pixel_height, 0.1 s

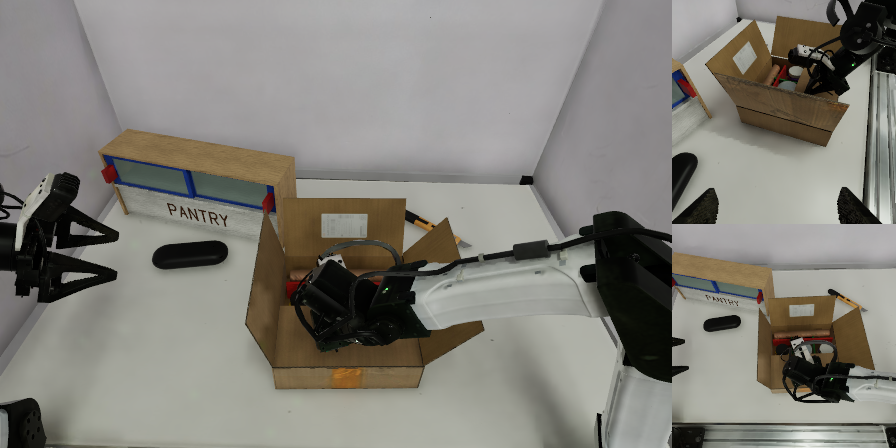R 6 594 412, -25 79 56, -94 -5 -35, 0. L -294 402 379, 86 42 30, 33 -1 -94, 74. Camera 678, 1 67 74, 100 -2 0

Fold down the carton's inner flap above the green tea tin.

R336320079503502498500 L108254276500500500501
